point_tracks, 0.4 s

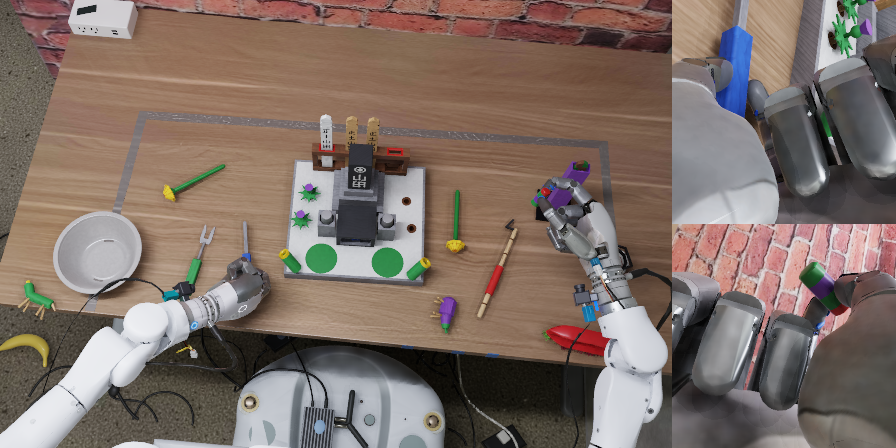R 336 -48 1142, -86 -51 -6, -36 67 -64, 11, tips -20 -153 235, -19 -171 236, -2 -142 143, 18 -144 136, 36 -150 126. L -177 94 1399, -3 -61 79, 100 -5 1, 14, tips -42 152 228, -42 173 229, -14 143 136, 7 145 130, 26 152 122. Camera 1352, 0 -38 -92
0: (605.1, 232.4, 1.149)
1: (544.9, 188.3, 1.152)
2: (541.6, 200.7, 1.132)
3: (-0.020, -0.153, 0.235)
4: (-0.019, -0.171, 0.236)
5: (-0.002, -0.142, 0.143)
6: (0.018, -0.144, 0.136)
7: (0.036, -0.150, 0.126)
10: (242.7, 314.3, 1.304)
11: (255.6, 270.9, 1.399)
12: (238.4, 271.7, 1.399)
13: (-0.042, 0.152, 0.228)
14: (-0.042, 0.173, 0.229)
15: (-0.014, 0.143, 0.136)
16: (0.007, 0.145, 0.130)
17: (0.026, 0.152, 0.122)

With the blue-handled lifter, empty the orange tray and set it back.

0: (605.0, 232.4, 1.149)
1: (544.6, 189.5, 1.150)
2: (541.9, 199.4, 1.134)
10: (240.2, 309.5, 1.277)
11: (250.2, 265.6, 1.372)
12: (238.9, 266.2, 1.372)
